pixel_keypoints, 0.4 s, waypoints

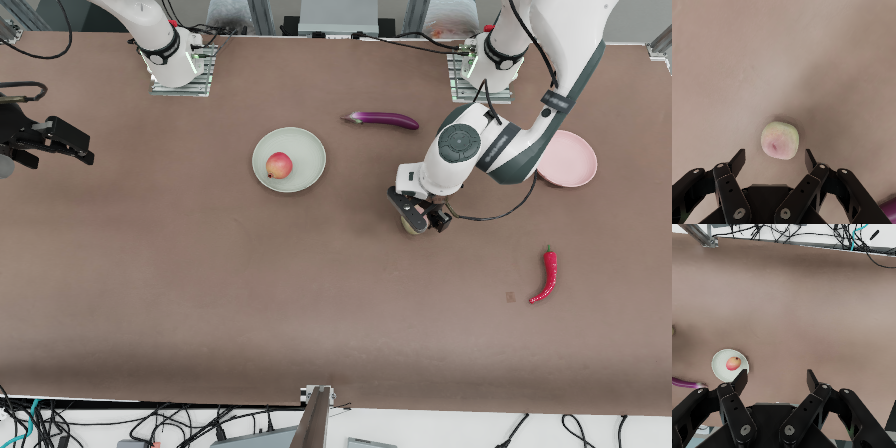R -449 -102 551, 2 27 96, -100 6 0, 89. L 225 -27 891, 3 32 95, -57 -77 28, 88. Camera 932, 0 -32 -95

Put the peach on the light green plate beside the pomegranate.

R159347500 L599455503573457503599507504
